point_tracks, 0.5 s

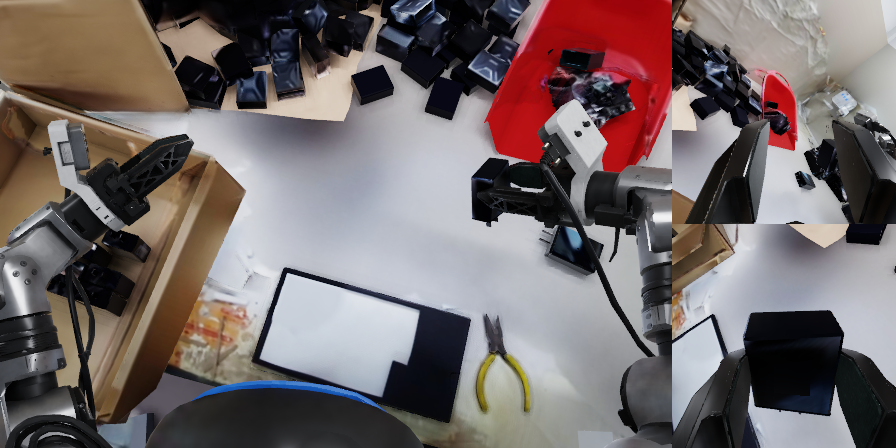R 178 -43 641, -74 -14 66, 62 -54 57, 42. L -159 -81 593, 77 -62 13, 36 26 -90, 36. Camera 753, 0 -33 -94
0: (611.2, 197.3, 0.562)
1: (483.7, 199.5, 0.623)
2: (509.6, 171.3, 0.659)
10: (83.5, 217.8, 0.578)
11: (184.2, 148.9, 0.568)
12: (177.6, 141.1, 0.618)

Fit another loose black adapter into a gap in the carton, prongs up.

0: (596.4, 189.9, 0.568)
1: (476.0, 170.0, 0.622)
2: (483.3, 161.7, 0.635)
10: (119.7, 209.8, 0.594)
11: (205.9, 137.6, 0.558)
12: (207.0, 127.2, 0.610)
